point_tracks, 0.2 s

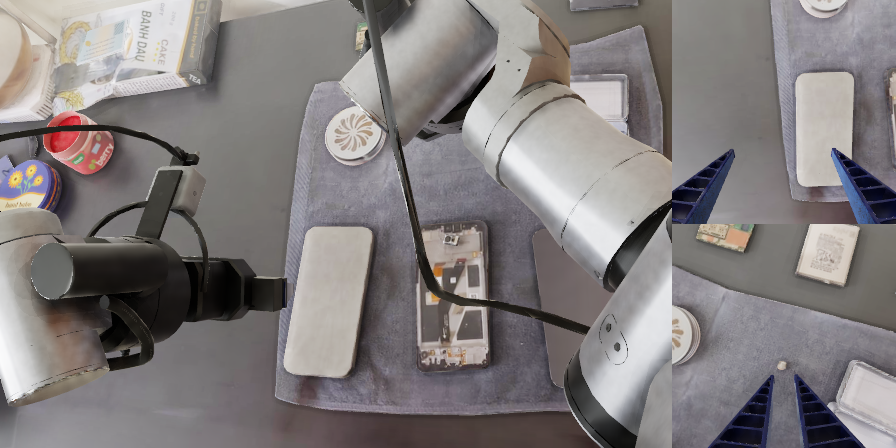R 146 -120 768, 24 -6 97, 90 -36 -25, 22. L -93 62 739, 40 -1 92, 92 2 -40, 97. Camera 709, -37 -35 -86
0: (464.6, 99.4, 0.652)
1: (453.6, 119.6, 0.773)
2: (491.1, 103.6, 0.763)
10: (174.8, 296.3, 0.629)
11: (296.5, 287.4, 0.716)
12: (197.8, 281.6, 0.763)

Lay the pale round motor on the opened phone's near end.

0: (461.4, 100.4, 0.658)
1: (450.5, 120.6, 0.779)
2: (488.3, 104.2, 0.769)
10: (174.9, 296.5, 0.629)
11: (296.8, 287.5, 0.716)
12: (197.7, 281.5, 0.763)
